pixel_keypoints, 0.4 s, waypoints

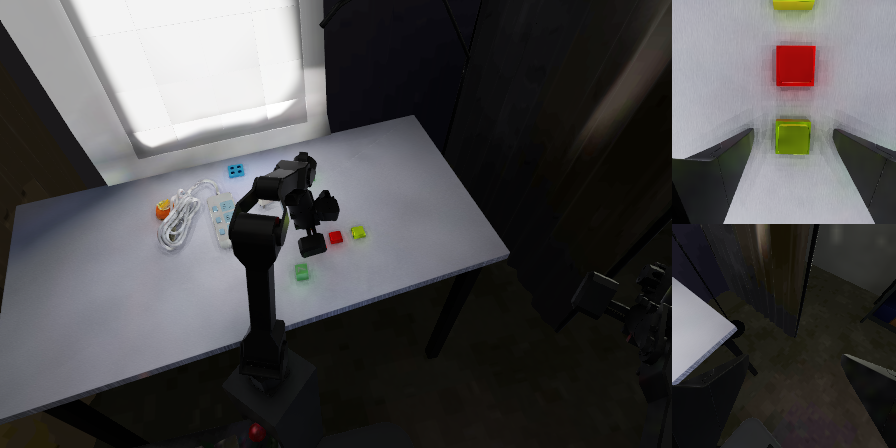R 475 133 651, 43 -7 90, 82 43 -36, 86. L -60 38 1058, 17 59 79, 23 76 -62, 73. Camera 864, 0 -63 -78

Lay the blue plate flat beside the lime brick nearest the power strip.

R818660500763600500835651500 L449397447471461468449422458
